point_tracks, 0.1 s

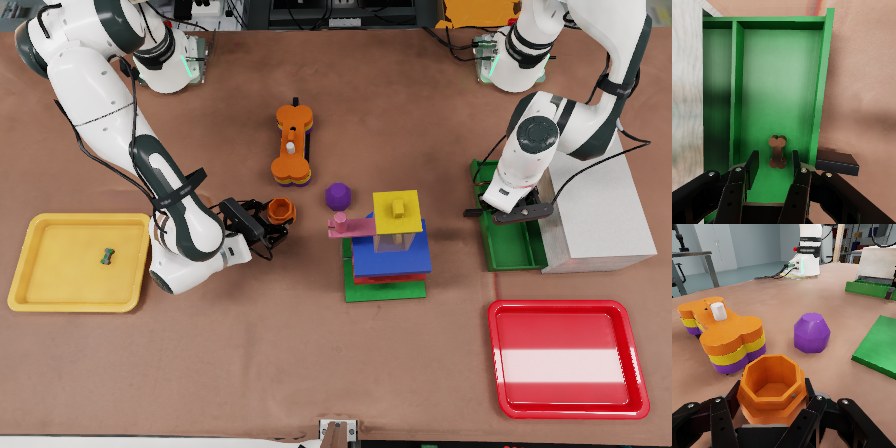R -143 -32 1077, 64 -44 63, 71 65 -26, 71. L 425 -41 1059, 17 35 92, -98 17 11, 40. Camera 1039, -2 -35 -93
0: (246.0, 232.6, 1.002)
1: (270.0, 200.8, 1.089)
2: (293.4, 223.2, 1.065)
10: (511.2, 187.9, 0.948)
11: (488.8, 210.0, 1.062)
12: (512.8, 205.9, 1.056)

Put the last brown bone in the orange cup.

0: (246.0, 232.5, 1.002)
1: (275.0, 205.6, 1.084)
2: (288.1, 218.1, 1.071)
10: (511.5, 186.1, 0.948)
11: (488.9, 207.8, 1.062)
12: (512.9, 203.9, 1.055)
